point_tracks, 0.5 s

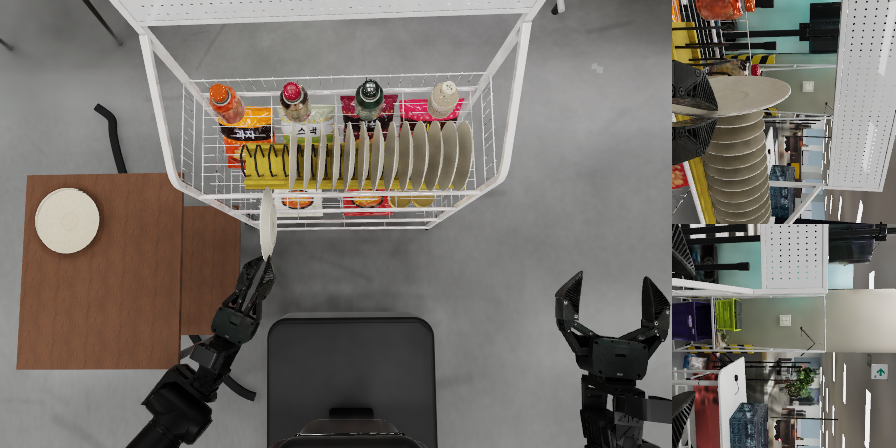R 426 61 715, 9 -99 10, 100 8 -5, 94. L -142 74 936, 41 -91 8, 91 41 -10, 4. Camera 1097, -4 -10 -99
0: (611.0, 343.0, 0.703)
1: (575.4, 260.3, 0.718)
2: (651.4, 266.9, 0.713)
10: (239.6, 315.8, 0.927)
11: (270.7, 263.2, 0.935)
12: (260.0, 258.3, 0.938)

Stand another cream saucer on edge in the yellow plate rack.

0: (610.8, 343.0, 0.703)
1: (575.2, 260.3, 0.718)
2: (651.2, 266.8, 0.713)
10: (241.8, 291.2, 0.938)
11: (271.7, 239.2, 0.946)
12: (262.9, 235.1, 0.948)
